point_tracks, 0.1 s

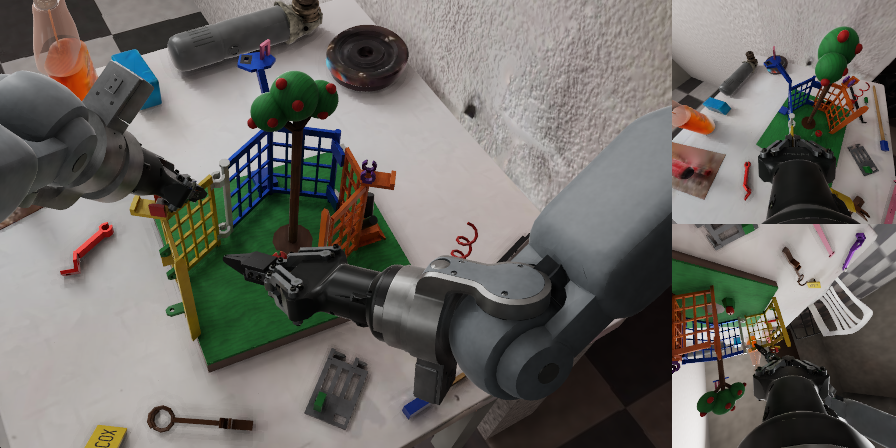R -107 38 705, -86 -18 47, -50 47 -73, 0. L -167 -39 851, 30 12 95, 79 52 -32, 5. Camera 845, 8 -58 -81
0: (332.6, 287.6, 0.648)
1: (237.5, 256.3, 0.712)
2: (225.6, 266.3, 0.697)
10: (146.4, 174.3, 0.737)
11: (208.4, 197.3, 0.847)
12: (193.7, 187.0, 0.855)

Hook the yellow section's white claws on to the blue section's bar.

0: (332.4, 287.6, 0.648)
1: (237.4, 256.2, 0.712)
2: (225.5, 266.2, 0.697)
10: (149.9, 171.2, 0.740)
11: (209.7, 193.5, 0.850)
12: (197.9, 185.3, 0.856)
